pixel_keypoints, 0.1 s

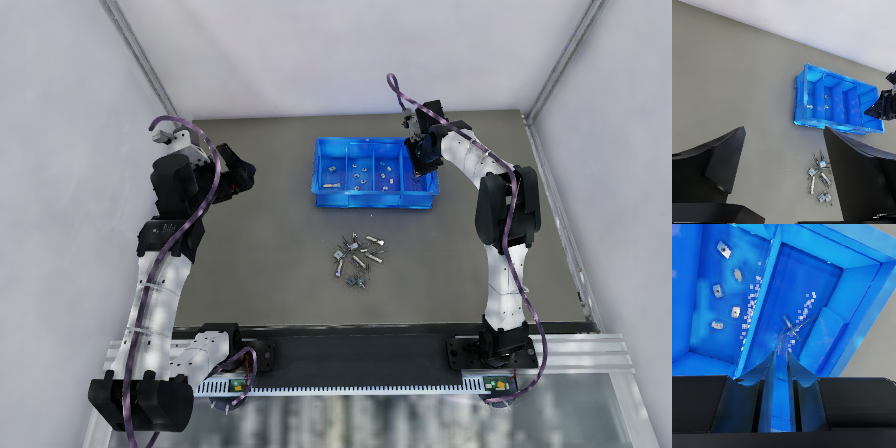R 232 -149 1069, -11 5 99, 95 -29 12, 11. L -224 -110 809, 15 -64 76, 90 -23 -37, 84. Camera 952, -4 -47 -88

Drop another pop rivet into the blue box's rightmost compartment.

R596408497577422498585420497 L375474500417414500378434500
